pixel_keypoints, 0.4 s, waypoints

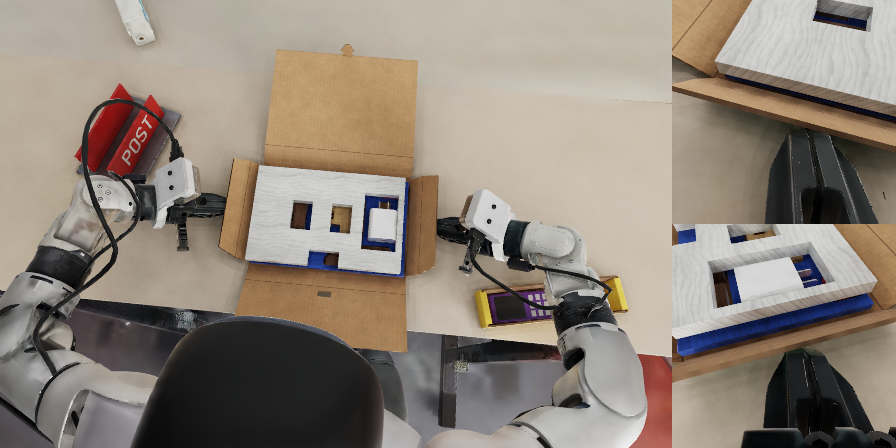R 139 4 687, -80 -14 59, 36 -89 28, 0. L -155 -26 698, 83 1 56, 18 94 -29, 0. Camera 684, 0 -29 -96

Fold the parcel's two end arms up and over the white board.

R677513456588505461592486462 L313463457402479461401460462
